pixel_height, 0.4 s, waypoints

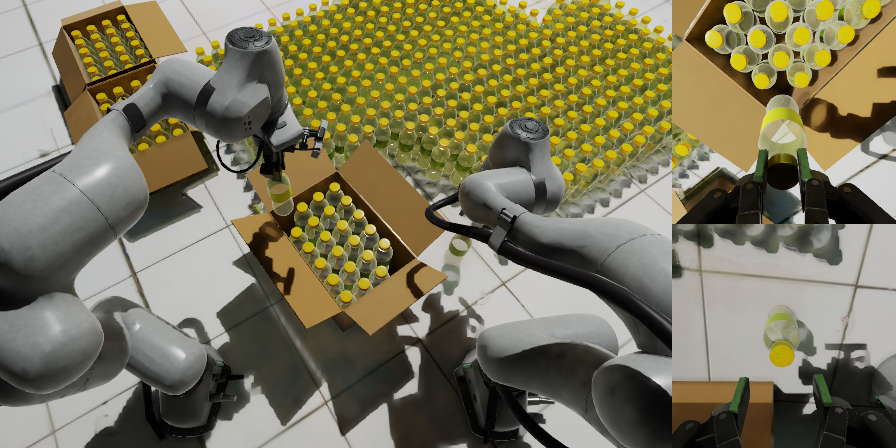R 339 914 506, -1 100 0, 64 1 -77, 61. L -136 757 548, 0 100 0, -15 0 -99, 29. Camera 1144, -1 88 48, 100 1 0

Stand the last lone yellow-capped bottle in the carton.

R469230175500501500499 L283186327500500500471
